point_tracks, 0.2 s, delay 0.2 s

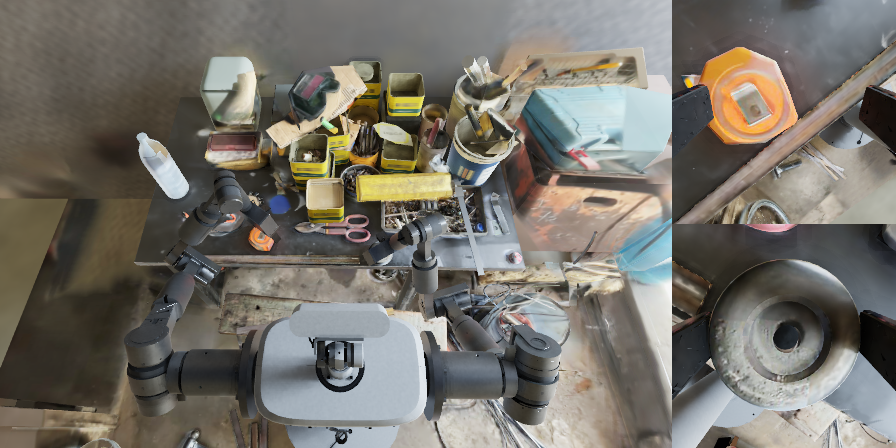R 151 95 1305, -14 22 97, 87 -44 22, 84. L -233 24 1290, 19 44 87, 75 50 -42, 94. Camera 1235, -1 -47 -88
0: (390.3, 246.4, 1.189)
1: (367.4, 259.3, 1.293)
2: (393.4, 245.2, 1.317)
10: (252.6, 214.6, 1.186)
11: (278.1, 240.2, 1.266)
12: (255.0, 222.7, 1.315)

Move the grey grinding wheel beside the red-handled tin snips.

0: (387.2, 247.1, 1.191)
1: (369.9, 257.1, 1.300)
2: (385.6, 248.5, 1.314)
10: (252.6, 214.5, 1.186)
11: (278.1, 240.2, 1.266)
12: (255.0, 222.7, 1.315)
